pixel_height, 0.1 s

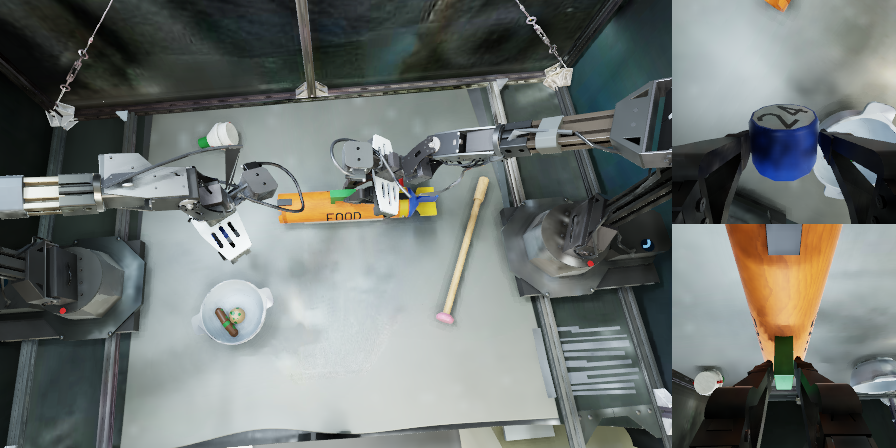R 14 745 311, -68 73 -4, 5 -1 -100, 16. L -209 706 210, 0 100 -1, 61 -1 -79, 52. Camera 835, -1 95 32, 100 1 0

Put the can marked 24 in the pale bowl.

R348195090500500500484 L228256130501493499484
